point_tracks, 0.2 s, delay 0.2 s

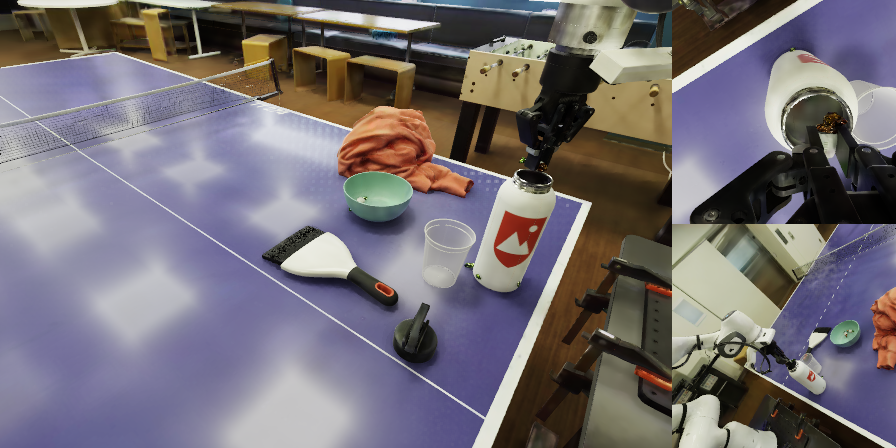R 328 -103 582, -3 82 57, -93 19 -31, 17. Camera 506, 2 -81 -58
0: (567.7, 83.5, 0.513)
1: (546.8, 159.1, 0.588)
2: (529.5, 162.1, 0.576)

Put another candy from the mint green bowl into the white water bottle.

0: (569.0, 88.1, 0.515)
1: (543.9, 163.2, 0.588)
2: (534.7, 165.1, 0.581)
